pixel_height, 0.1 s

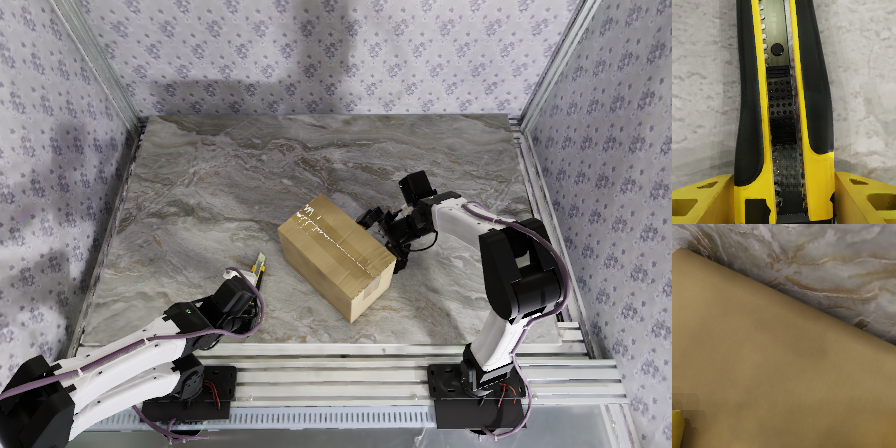R 75 885 447, -71 71 -4, 58 54 -61, 93. L -213 944 318, 12 87 47, 97 0 -25, 39. Camera 957, 0 86 50, 100 0 0

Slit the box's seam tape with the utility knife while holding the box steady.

R368249072 L243309018501501500461
